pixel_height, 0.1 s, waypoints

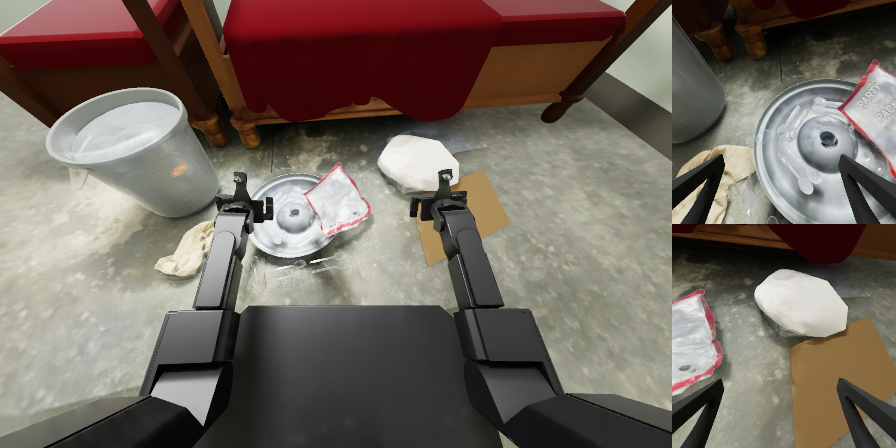R 287 520 385, 7 54 84, 99 -14 1, 99. L -254 529 379, -12 56 82, 99 15 4, 99. Base. Camera 815, 0 87 49, 100 -1 0

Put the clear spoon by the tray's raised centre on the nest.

R430197295 B509497497
